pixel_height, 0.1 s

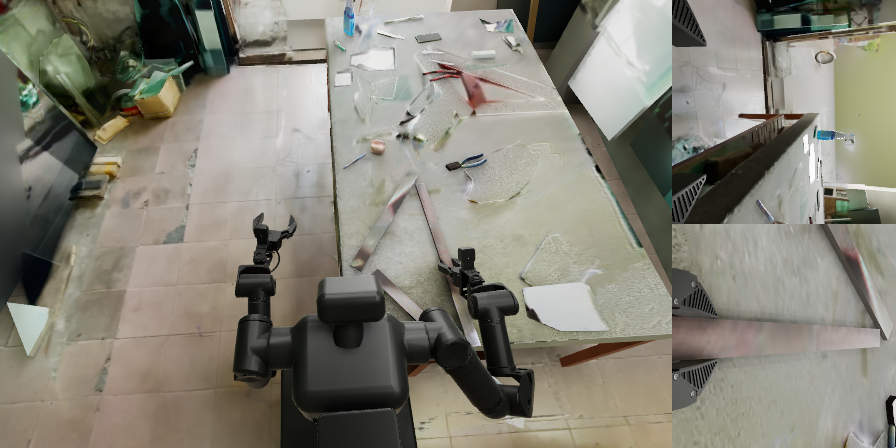R 419 1294 587, -11 72 69, 99 1 15, 40. L -247 1213 771, 9 24 97, 100 2 -9, 108. Camera 1316, -1 86 51, 100 1 0

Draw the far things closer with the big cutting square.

R450255062503502499460
